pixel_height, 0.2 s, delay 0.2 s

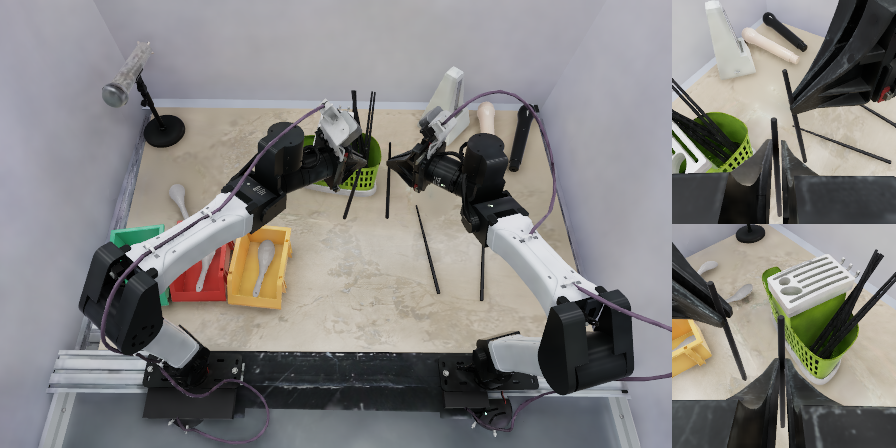R 118 704 516, -78 16 61, 62 5 78, 5. L 50 680 502, 83 18 52, 53 2 -85, 4. Camera 975, 0 88 47, 100 0 0

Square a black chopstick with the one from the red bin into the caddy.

R386163269521495511495 L362158286513495478496
